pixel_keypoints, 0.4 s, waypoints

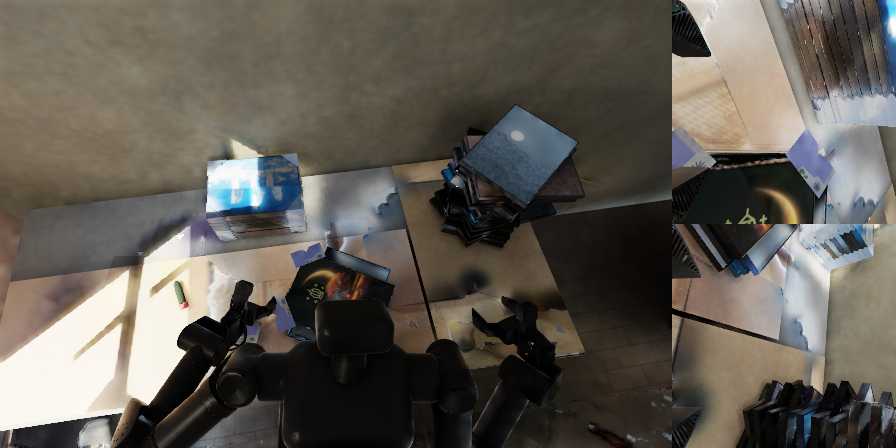R 472 250 1265, -30 -40 86, 94 -30 19, 103. L -261 245 1385, 20 -25 95, 95 28 -13, 94. Camera 1538, 1 -46 -89

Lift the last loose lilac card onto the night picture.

L390622490426627477403589493
